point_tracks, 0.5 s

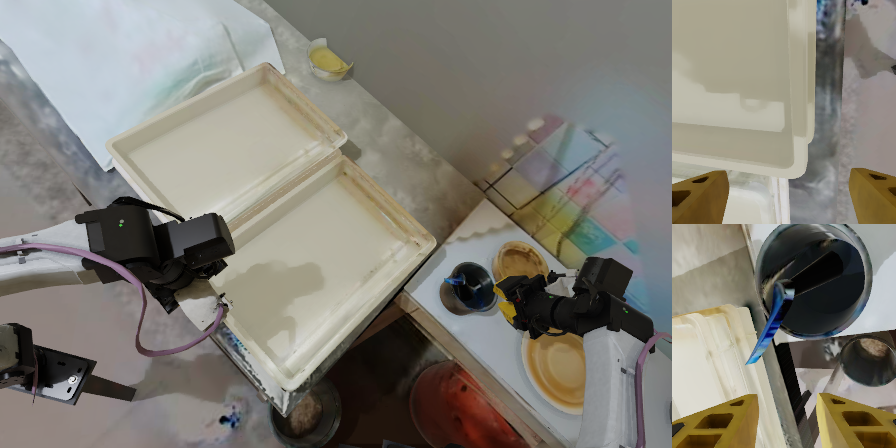R 331 147 796, -38 -3 93, 35 92 17, 30. L -239 98 688, 0 31 95, -74 64 -21, 61. Camera 884, 22 -44 -87
0: (555.5, 311.5, 0.685)
1: (498.6, 286.3, 0.791)
2: (505.7, 308.7, 0.800)
10: (169.9, 266.6, 0.574)
11: (178.3, 297.0, 0.680)
12: (216.5, 265.4, 0.697)

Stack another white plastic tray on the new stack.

0: (558.9, 326.1, 0.624)
1: (504.7, 308.5, 0.742)
2: (528.4, 319.2, 0.745)
10: (220.5, 315.5, 0.622)
11: (225.5, 336.2, 0.730)
12: (259.0, 304.4, 0.743)
